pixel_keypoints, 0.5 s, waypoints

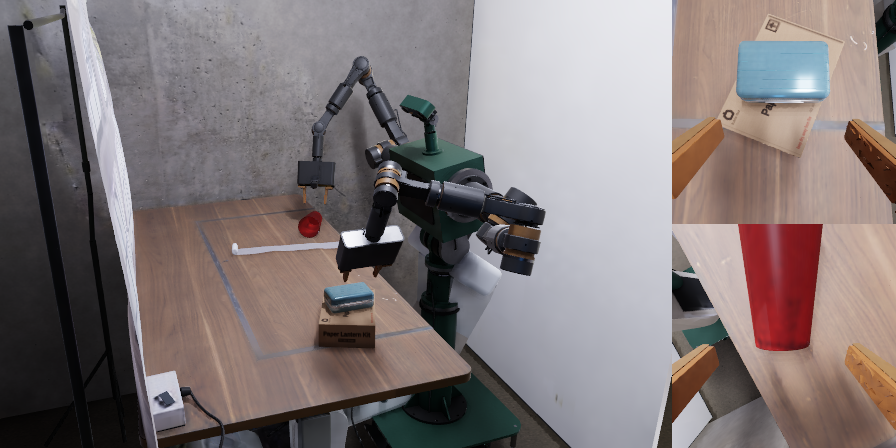R -80 -90 2301, -5 100 -2, -99 -5 13, 71. L 60 123 1460, -16 65 75, 95 -12 30, 70. Camera 803, 0 -94 -34

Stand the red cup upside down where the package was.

R479446500491494499465491500 L534529500542571501506579499
